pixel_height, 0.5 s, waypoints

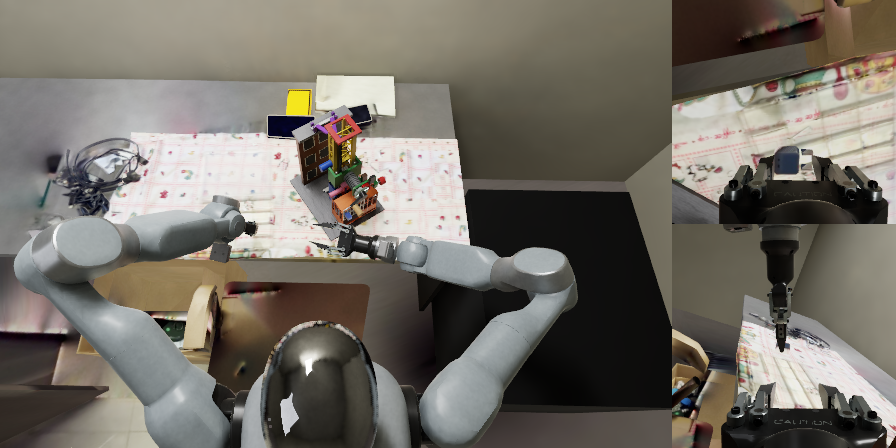R -67 1107 491, -94 16 30, 23 -35 91, 49. L -267 1122 518, -2 92 39, -98 -10 20, 41. Camera 1221, 0 90 43, 100 0 0

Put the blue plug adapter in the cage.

R306233118481495508501 L269229108502500501459
